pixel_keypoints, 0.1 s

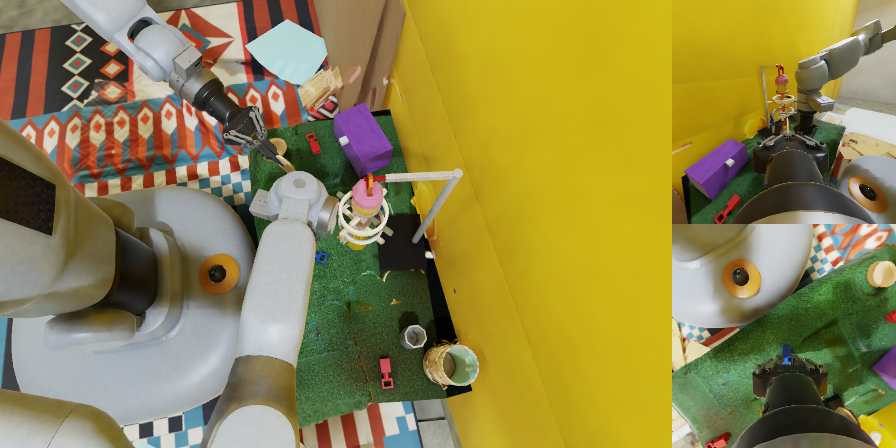R -56 65 863, 1 34 94, 35 -88 31, 19. L -107 -121 744, 73 67 12, -64 73 -25, 2. Camera 848, 0 -35 -94

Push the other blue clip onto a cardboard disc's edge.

R470519500472552502478534498 L399344500443412501448405499
